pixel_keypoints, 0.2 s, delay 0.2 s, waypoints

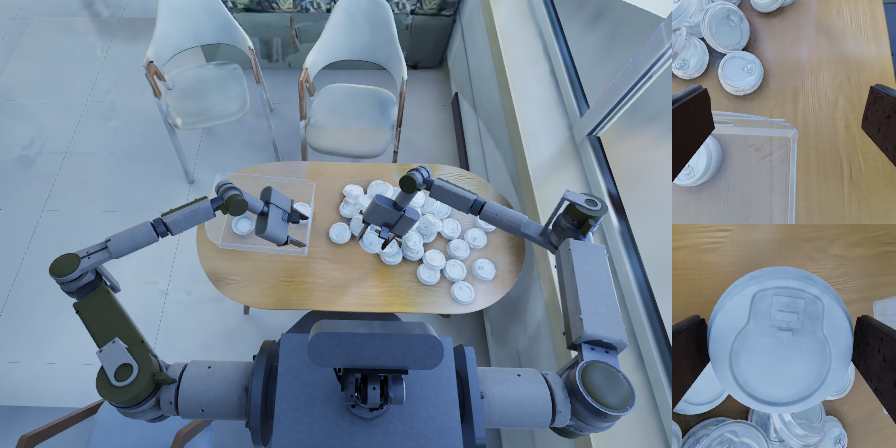R 117 54 1226, -39 63 67, -91 -36 -19, 79. L -105 22 1170, 58 36 73, -6 91 -40, 84. Camera 1268, -1 -43 -90

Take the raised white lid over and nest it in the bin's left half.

R561488496541527486528516481 L443493508472538496475488500
